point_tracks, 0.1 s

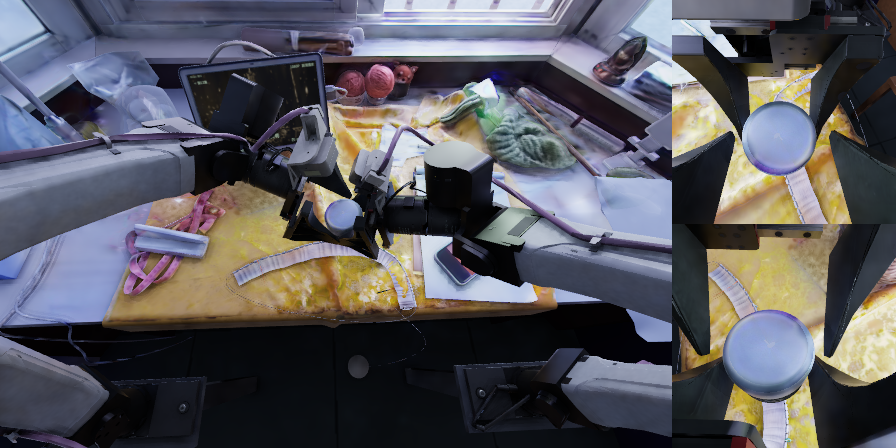R 15 -1 486, -90 -5 43, 26 -86 44, 63. L 7 -16 457, 91 37 19, -25 85 -46, 86. Camera 547, 2 -44 -90
0: (415.4, 227.3, 0.434)
1: (338.5, 244.9, 0.467)
2: (350.1, 203.8, 0.504)
10: (269.9, 185.1, 0.434)
11: (331.8, 243.0, 0.432)
12: (347.7, 188.3, 0.481)

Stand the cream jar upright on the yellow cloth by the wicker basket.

0: (415.5, 227.3, 0.434)
1: (341.7, 234.1, 0.476)
2: (347.5, 213.3, 0.495)
10: (270.2, 183.2, 0.431)
11: (332.5, 241.3, 0.431)
12: (348.5, 186.2, 0.478)
